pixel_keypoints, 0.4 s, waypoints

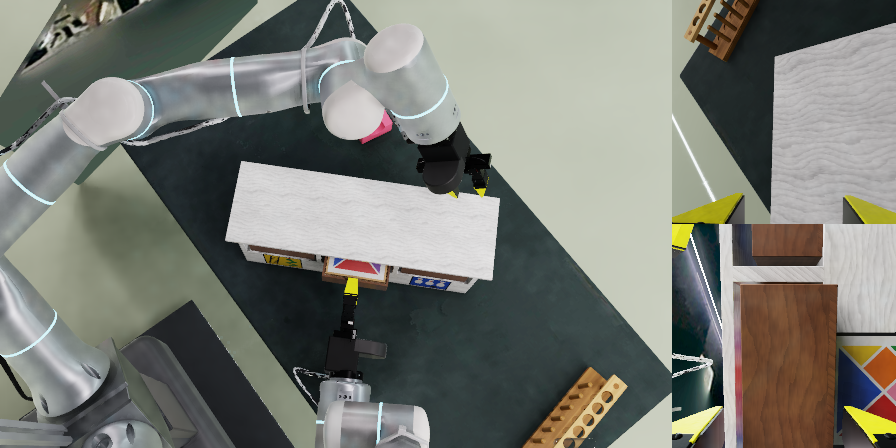R 30 129 1443, 14 -95 28, 0 29 96, 58. L 248 -65 1357, 44 55 71, -86 2 52, 43. Camera 1533, 0 -29 -96

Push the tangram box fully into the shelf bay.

R506689499515597514515603486 L610389499618449498646447501
